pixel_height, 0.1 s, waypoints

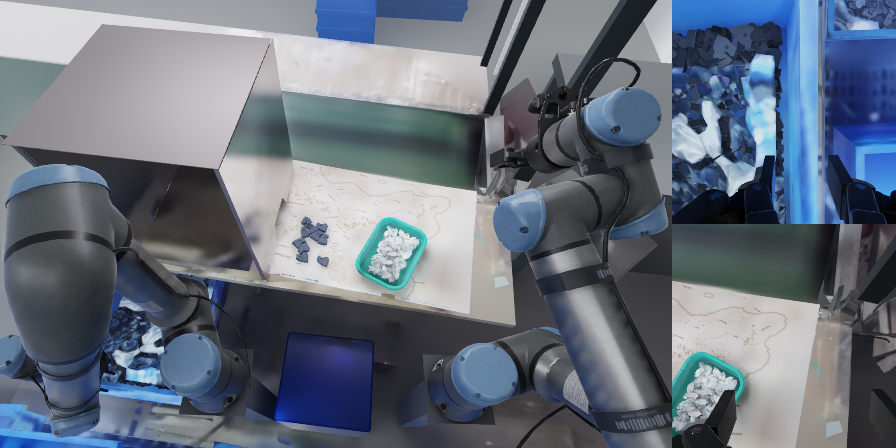R 379 602 511, 3 88 48, 100 -1 -4, 87. L -614 1053 159, 11 99 -1, -14 1 -99, 37. Camera 1035, 0 85 52, 100 0 0

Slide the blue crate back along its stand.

R517167433500500500501 L108375029499500494499
